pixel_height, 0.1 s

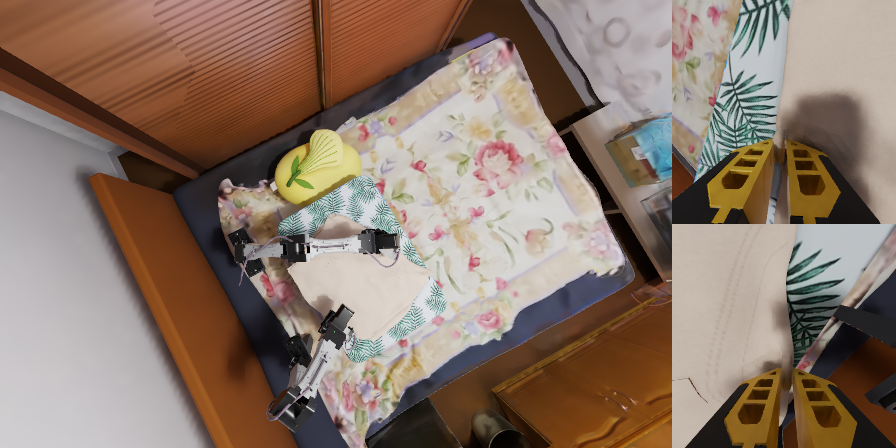R -18 1231 -313, -6 100 -4, -54 -6 -84, 9. L 204 1242 21, 38 92 6, -49 26 -83, 9. Camera 1542, 0 100 7, 100 0 0

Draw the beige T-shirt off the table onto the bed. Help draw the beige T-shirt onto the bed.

R338326322503485495491 L382248319491494499491
